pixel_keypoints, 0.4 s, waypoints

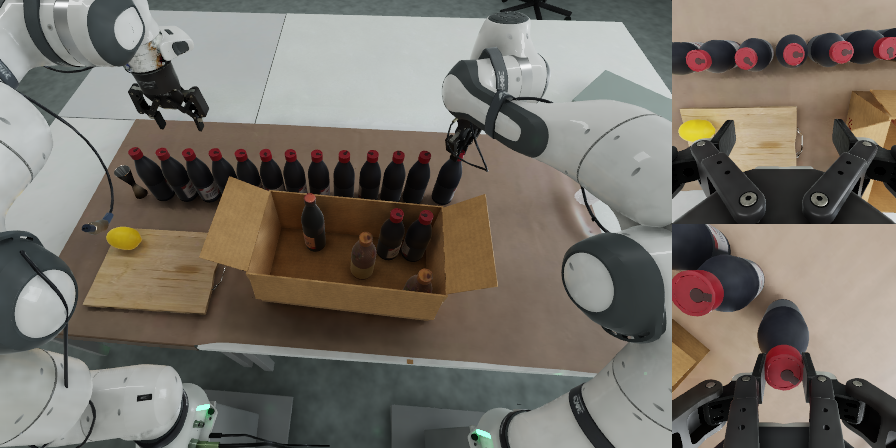R 327 -188 892, 4 54 84, 76 -56 33, 32. L -354 -221 771, 1 53 85, 100 7 -5, 87. Camera 871, -1 -52 -85

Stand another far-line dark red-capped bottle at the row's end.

R630346507613400514619395503 L325289500372360500325355501
